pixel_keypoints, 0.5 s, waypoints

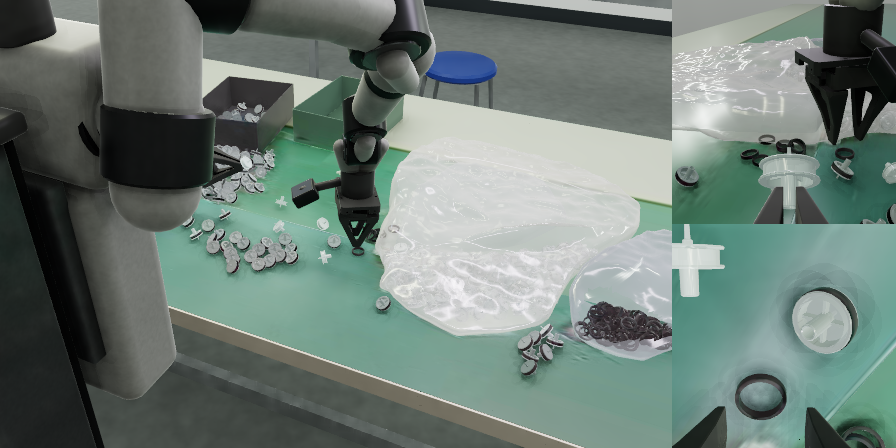R 34 20 1159, -1 84 55, -10 -54 83, 30. L -180 -105 1204, 98 4 -19, -18 55 -82, 4. Camera 692, 0 -83 -55

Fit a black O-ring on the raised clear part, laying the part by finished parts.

R523427500522531497520504503 L340411500400417502404410498
